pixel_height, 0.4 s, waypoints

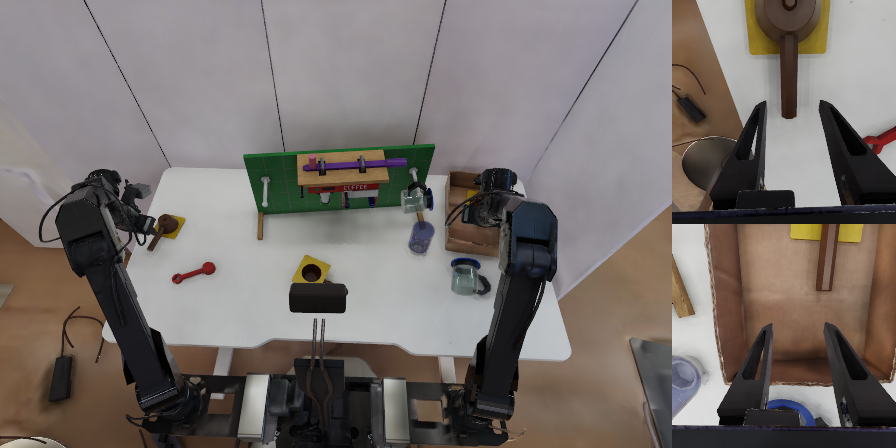R 387 897 628, 9 88 47, 98 -1 -18, 41. L -524 911 601, 6 97 25, 97 0 -24, 41. Camera 992, 0 82 57, 100 0 0

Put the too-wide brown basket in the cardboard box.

R436231139495457500501 L147232081500500500501
